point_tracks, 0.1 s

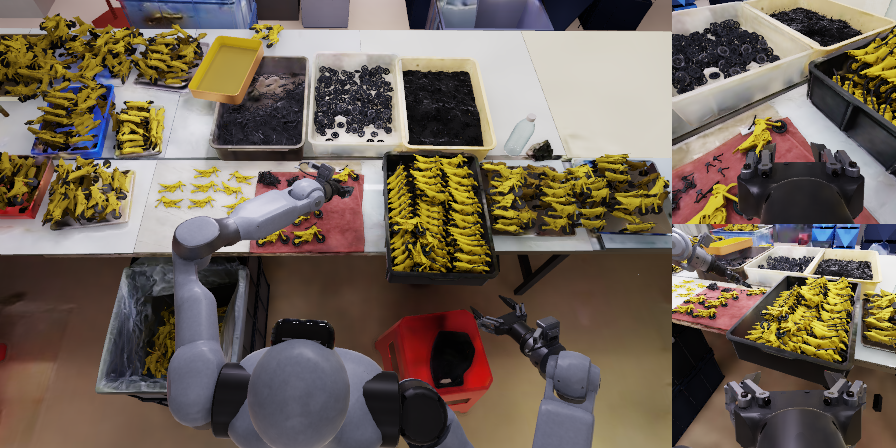R 409 213 1113, -29 -36 88, 94 -29 19, 90. L 40 -139 1442, 43 -19 88, 83 48 -30, 50. Camera 1274, 1 -49 -87
0: (515.4, 327.8, 1.007)
1: (467.9, 308.5, 1.103)
2: (502.8, 295.5, 1.124)
10: (332.5, 188.6, 1.336)
11: (355.6, 189.3, 1.431)
12: (339.1, 180.4, 1.452)

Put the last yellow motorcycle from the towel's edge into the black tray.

10: (320.1, 187.3, 1.346)
11: (340.2, 186.7, 1.451)
12: (323.0, 179.8, 1.465)
